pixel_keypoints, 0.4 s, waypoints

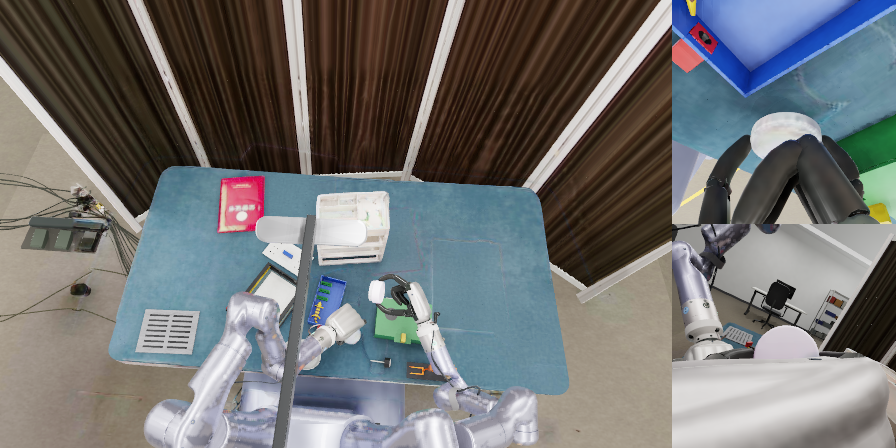R 120 185 1120, -99 -12 -6, 12 -99 1, 58, tips -17 90 124, -32 134 145, -31 74 86, -43 74 67, -58 71 57. L 43 331 1268, 26 69 67, 76 -57 30, 58, tips 24 88 127, 45 133 145, 34 77 77, 47 83 63, 62 81 51. Camera 1320, 1 -45 -89

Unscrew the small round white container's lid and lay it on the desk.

R588611500544613500545593500t500500500i500500500 L504633511519660505510671516t500500500i500500500
